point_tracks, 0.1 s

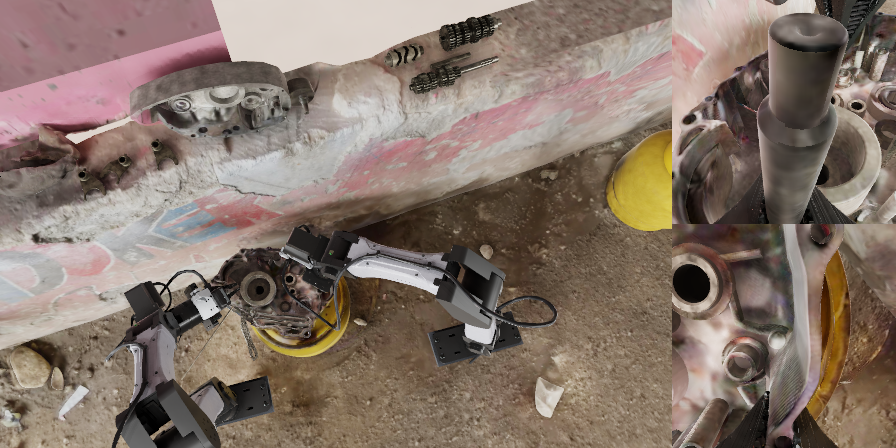R -41 110 1074, -20 22 95, 43 -85 29, 9. L -230 145 1016, 72 -40 57, 53 84 -8, 11. Camera 1120, 0 -33 -95
0: (328.2, 263.3, 0.960)
1: (316.0, 276.0, 1.070)
2: (321.6, 265.0, 1.079)
10: (184.8, 316.7, 0.948)
11: (237.0, 294.8, 1.015)
12: (229.8, 283.0, 1.017)

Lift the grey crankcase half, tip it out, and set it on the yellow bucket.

0: (327.9, 266.5, 0.964)
1: (314.8, 283.0, 1.072)
2: (324.2, 263.5, 1.087)
10: (184.7, 319.4, 0.953)
11: (239.0, 301.0, 1.019)
12: (227.1, 281.5, 1.023)
